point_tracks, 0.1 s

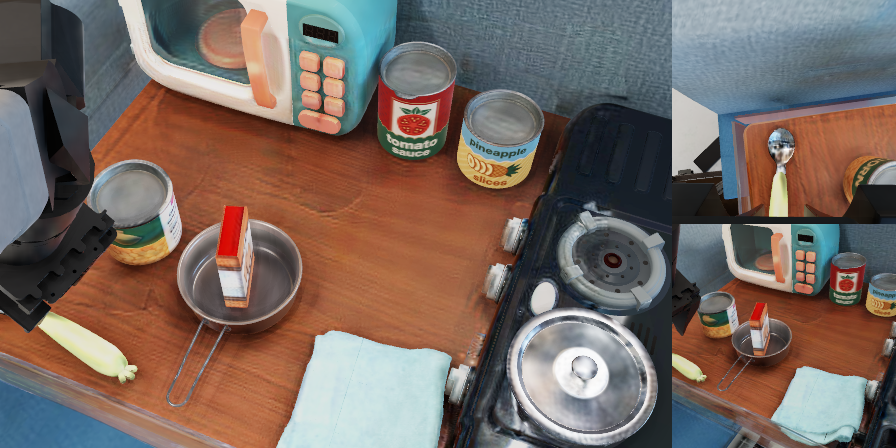R -204 52 604, -43 27 86, 52 -70 49, 35. Camera 579, 0 -58 -81
0: (81.5, 255.6, 0.501)
1: (26.6, 324.5, 0.591)
2: (79.1, 268.1, 0.618)

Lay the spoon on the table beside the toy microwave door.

0: (87.0, 262.1, 0.514)
1: (32.1, 335.6, 0.602)
2: (84.6, 282.4, 0.630)
